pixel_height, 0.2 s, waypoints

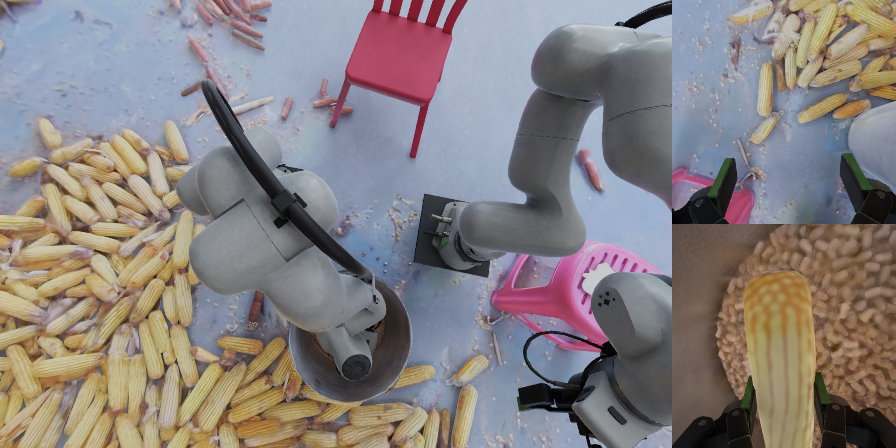R 4 1076 -76, -13 95 28, 53 31 -79, 51. L 389 642 -221, -10 89 -44, -98 -1 20, 91. Camera 1145, 0 98 20, 100 0 0

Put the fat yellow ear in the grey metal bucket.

R339313066499500500460
